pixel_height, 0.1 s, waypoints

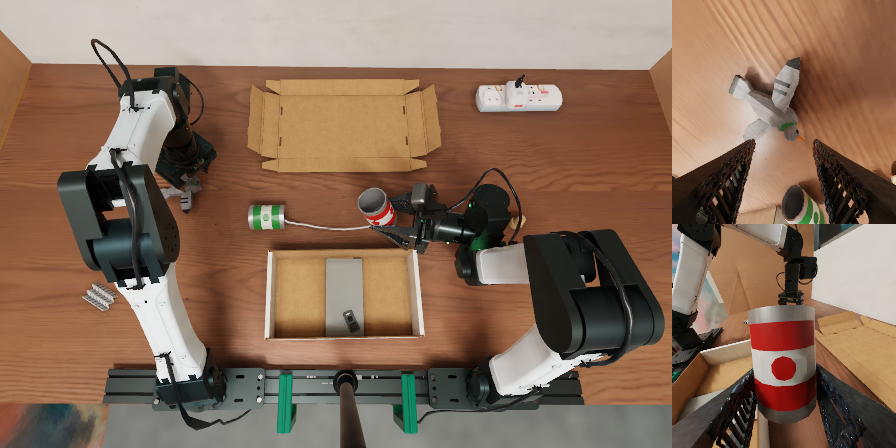R 93 654 241, -98 8 20, 21 7 98, 52. L -300 729 354, -14 99 -9, 59 15 80, 64. Camera 790, 1 95 32, 100 -1 0

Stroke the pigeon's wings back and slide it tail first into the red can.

R381215136501500500488 L188168089507537487505
